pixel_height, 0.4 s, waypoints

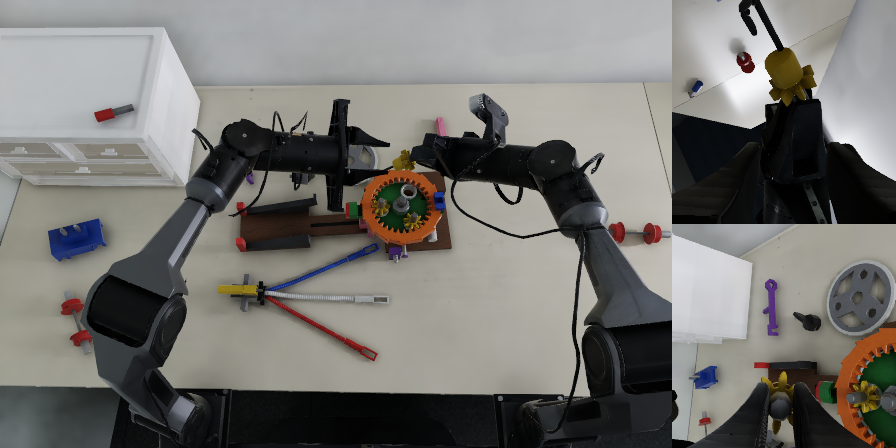R 109 728 410, -71 56 43, 63 78 2, 12. L 38 694 387, 89 43 15, 7 -47 88, 34. Camera 989, -4 93 37, 100 4 0

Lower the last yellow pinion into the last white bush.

R421157231511484442488 L360173304551511536501
